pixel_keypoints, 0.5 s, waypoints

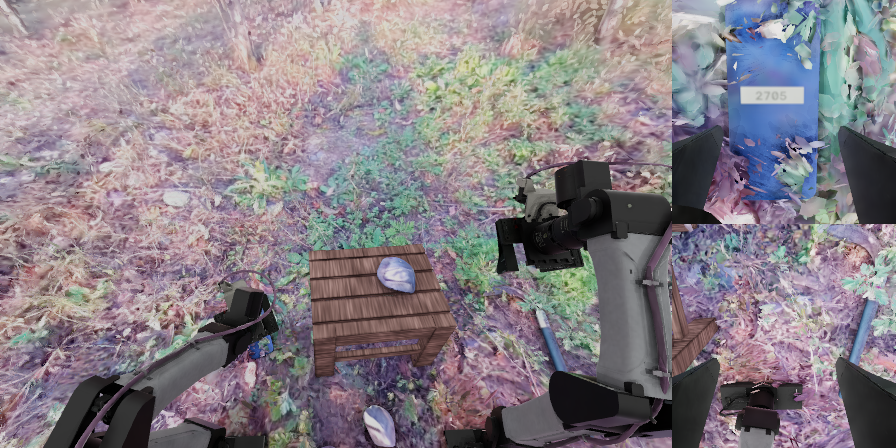R 388 88 604, 2 28 96, 100 -5 -1, 87. L -228 294 806, -17 10 98, 91 -35 20, 87. Camera 823, -2 -69 -73

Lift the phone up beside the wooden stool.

L415680506437650506399673503
